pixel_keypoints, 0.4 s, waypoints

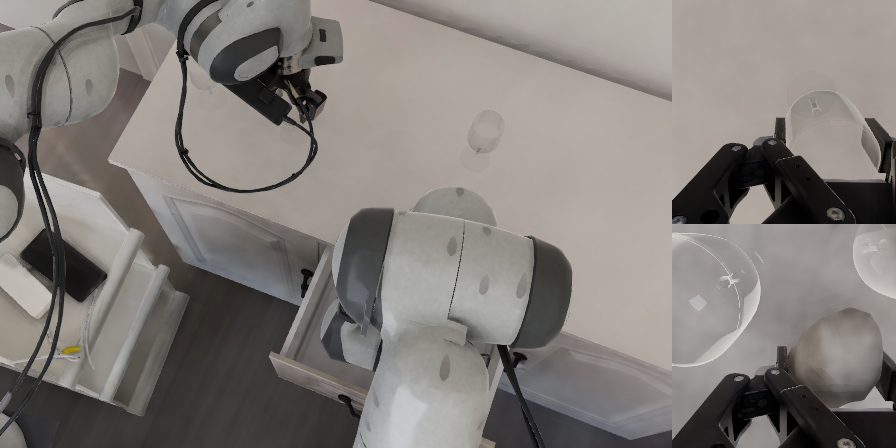R 134 191 1344, 0 36 93, -100 3 -1, 59. L -76 -198 1267, 0 35 94, -77 -60 23, 58. Camera 1213, 0 -35 -94

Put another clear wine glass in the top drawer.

R579639522584661520562662521 L450261489447312487463330494
